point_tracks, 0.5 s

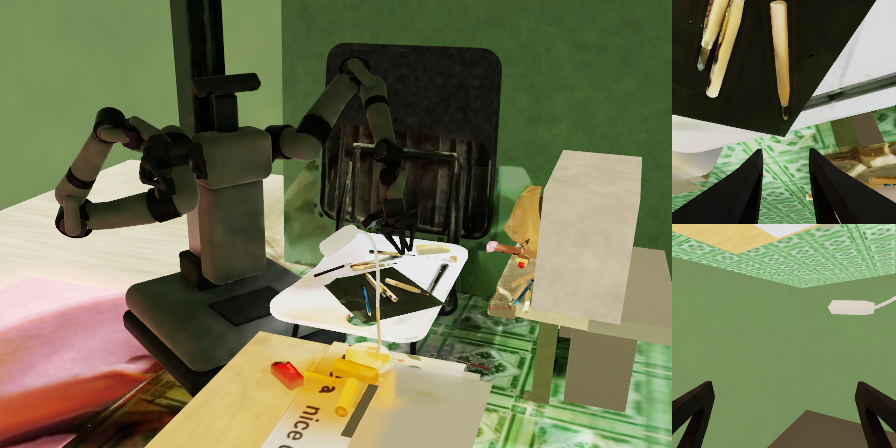R -315 -93 1417, 56 61 -56, 81 -25 54, 89. L 179 65 1767, 27 96 9, 68 -25 69, 29. Base. Camera 781, 0 -94 -34
0: (159.9, 147.8, 1.485)
1: (159.3, 185.2, 1.388)
2: (208.0, 173.7, 1.447)
10: (393.1, 204.3, 1.757)
11: (410.9, 246.4, 1.784)
12: (399.3, 251.6, 1.750)
base: (0.000, 0.000, 0.000)

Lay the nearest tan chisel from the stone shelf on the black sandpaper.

10: (392.5, 204.4, 1.758)
11: (410.2, 246.5, 1.786)
12: (398.3, 251.8, 1.751)
